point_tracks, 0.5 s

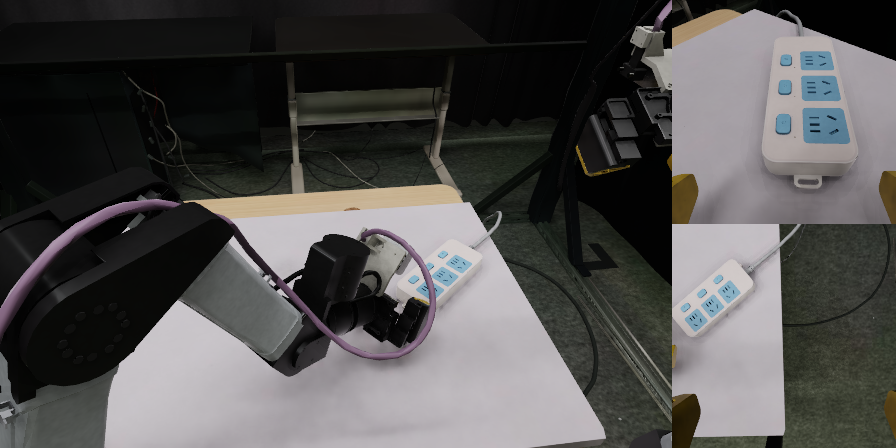R 334 -67 484, -5 41 91, 99 -7 8, 94. L 86 99 659, 62 -9 78, 73 42 -53, 94. Camera 550, 0 -78 -63
0: (731.5, 87.9, 0.375)
1: (588.3, 166.1, 0.479)
2: (685.2, 160.4, 0.488)
10: (345.7, 308.6, 0.565)
11: (425.2, 309.7, 0.628)
12: (364.1, 271.4, 0.689)

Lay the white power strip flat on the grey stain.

10: (351.1, 304.7, 0.565)
11: (432.1, 305.5, 0.625)
12: (371.4, 266.1, 0.687)
